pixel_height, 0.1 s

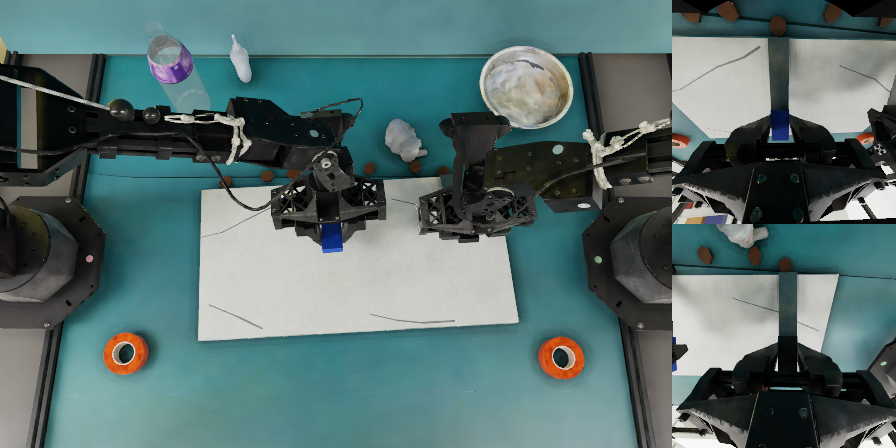R 182 729 216, 2 100 0, 100 -2 7, 25. L -12 723 208, 6 98 -21, 100 -5 8, 27. Camera 792, -1 96 29, 100 1 0

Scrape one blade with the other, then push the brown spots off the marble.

R462218066500500500475 L331223068501500501473
